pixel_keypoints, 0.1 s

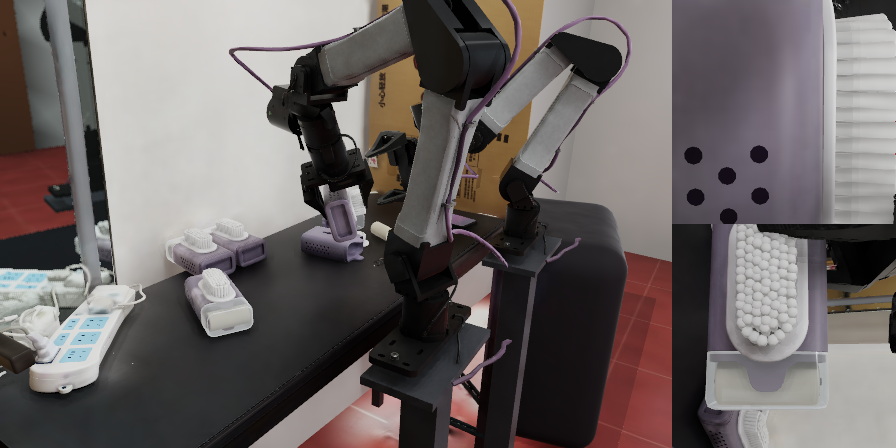R 79 -87 1050, -78 41 -48, -25 -90 -36, 89. L 15 -30 955, 25 73 64, 96 -28 -6, 64. Camera 447, 0 -94 -34

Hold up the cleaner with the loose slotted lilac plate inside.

R586404500550480500535396500 L491390499525467500492482499
